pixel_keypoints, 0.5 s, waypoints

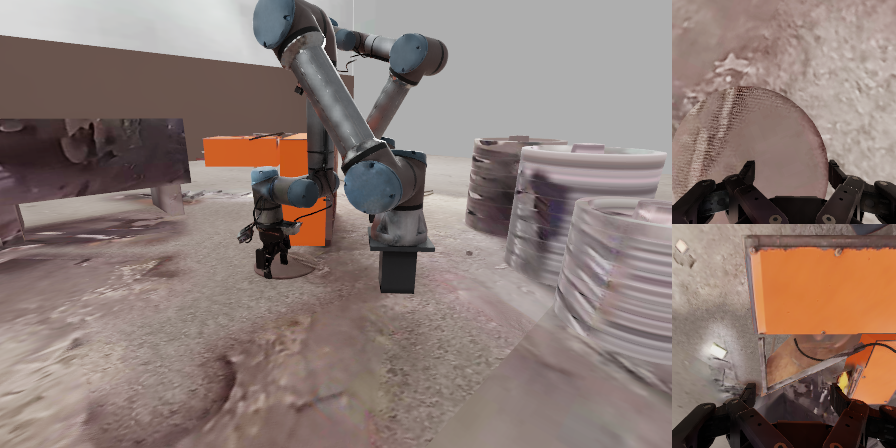R -168 -576 1460, -47 84 28, -5 29 -95, 88. L -185 146 1023, 4 93 38, -39 36 -85, 88. Camera 453, 0 -95 -30

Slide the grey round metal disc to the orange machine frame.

L442514522436577523454553521
